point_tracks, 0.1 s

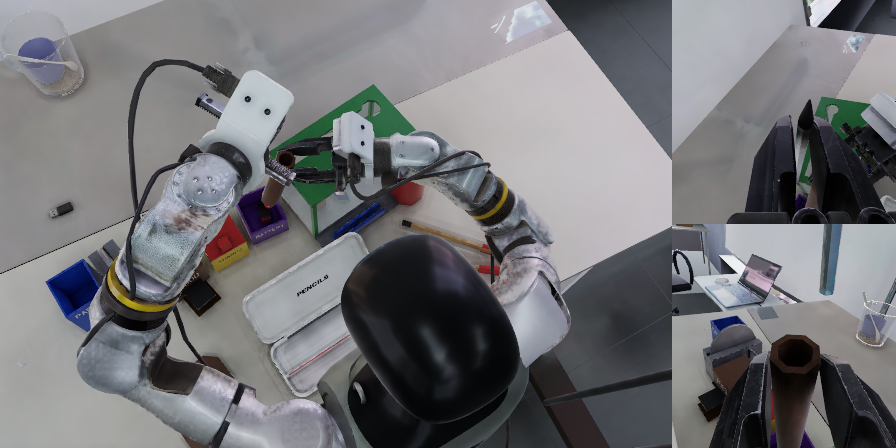R -62 -76 821, -99 3 12, 0 -96 28, 24. L -60 -127 676, 34 -65 68, 85 52 7, 7. Camera 968, 0 -38 -92
0: (381.8, 159.6, 0.806)
1: (286.4, 180.4, 0.814)
2: (287.2, 147.7, 0.827)
10: (225.8, 170.2, 0.594)
11: (289.5, 109.5, 0.677)
12: (267.0, 95.4, 0.675)

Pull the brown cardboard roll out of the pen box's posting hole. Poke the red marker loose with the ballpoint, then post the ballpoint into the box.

0: (399.6, 168.9, 0.797)
1: (302.4, 181.2, 0.799)
2: (302.2, 166.3, 0.805)
10: (231.7, 164.9, 0.601)
11: (289.9, 104.6, 0.686)
12: (273.6, 94.6, 0.684)
